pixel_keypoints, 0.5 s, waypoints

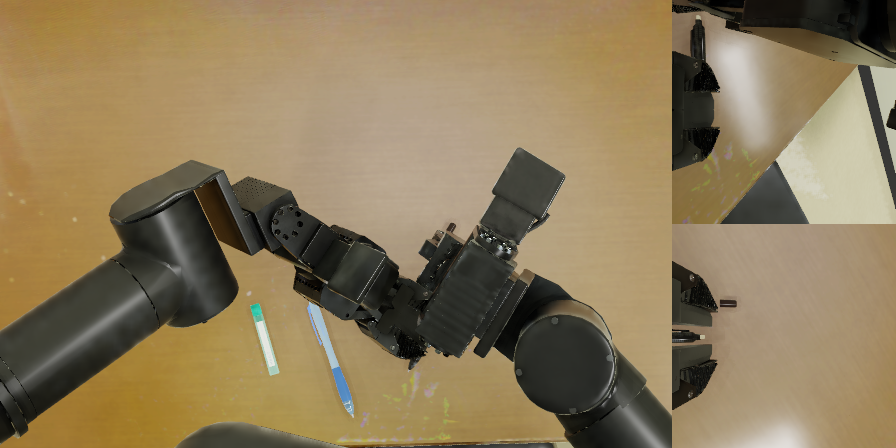R 144 39 1000, 16 -9 98, 85 52 -9, 17. L 94 115 992, 67 51 54, -53 84 -13, 0. Camera 1019, 0 -18 -98

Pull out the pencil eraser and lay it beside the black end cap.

R630584514616545512649575512 L506584509573674510583650511
